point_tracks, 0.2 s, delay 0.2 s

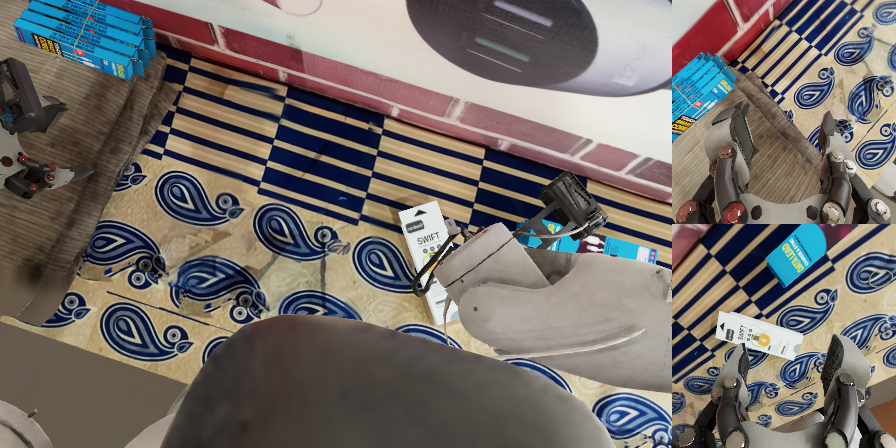R 207 50 871, 26 -4 96, 61 78 -13, 75. L -309 -93 847, 67 -21 71, 43 89 -14, 64. Camera 1013, 0 -16 -99
0: (504.2, 277.1, 0.755)
1: (482.7, 234.8, 0.877)
2: (533.4, 297.3, 0.865)
10: (-34.5, 159.1, 0.762)
11: (85.5, 175.9, 0.840)
12: (58.3, 112.8, 0.853)

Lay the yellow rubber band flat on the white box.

0: (548.4, 295.6, 0.723)
1: (506.6, 247.0, 0.843)
2: (576.4, 293.3, 0.834)
10: (-34.4, 159.2, 0.761)
11: (85.8, 176.6, 0.840)
12: (58.2, 112.3, 0.853)
